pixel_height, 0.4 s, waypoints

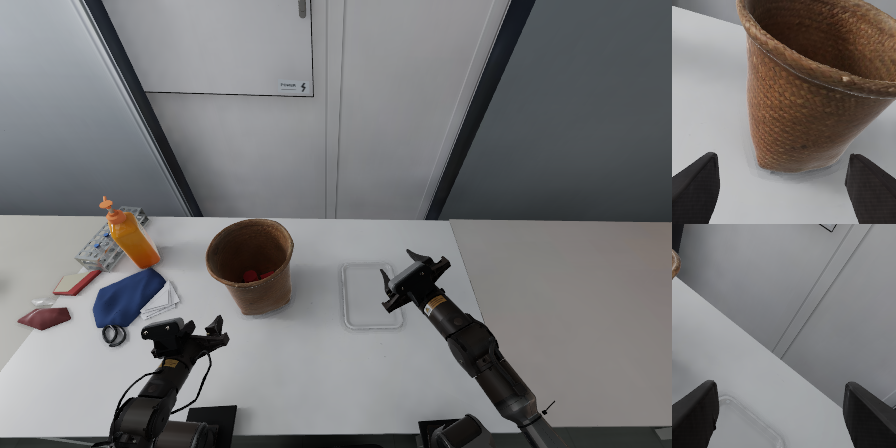R 160 525 361, -36 27 89, 78 -44 45, 71. L -292 649 271, 3 45 89, 97 -23 9, 71. Camera 897, 2 73 68, 100 -3 0

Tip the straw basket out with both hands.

R372250377504475444499 L205314261488489493499
